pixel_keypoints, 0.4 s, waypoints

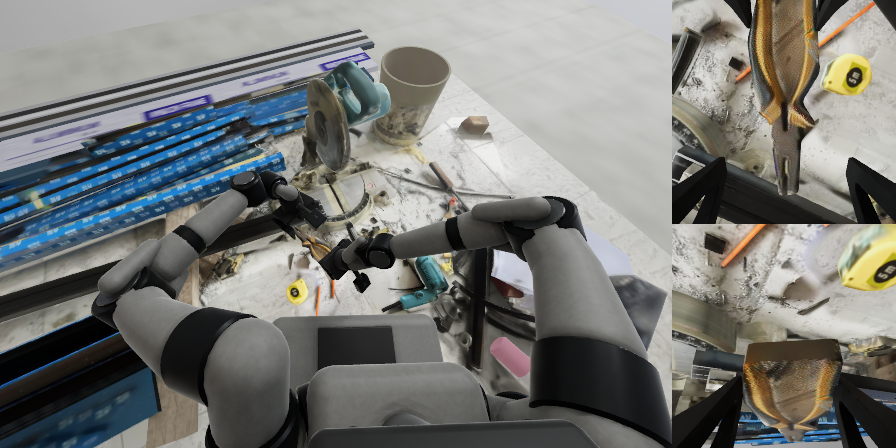R -17 105 798, -41 11 90, -68 62 -39, 56. L -99 10 773, 18 64 74, -66 64 -40, 75. Camera 946, 3 -48 -88

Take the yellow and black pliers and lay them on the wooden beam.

R512553500498546490491558509 L462488564461544555484510558
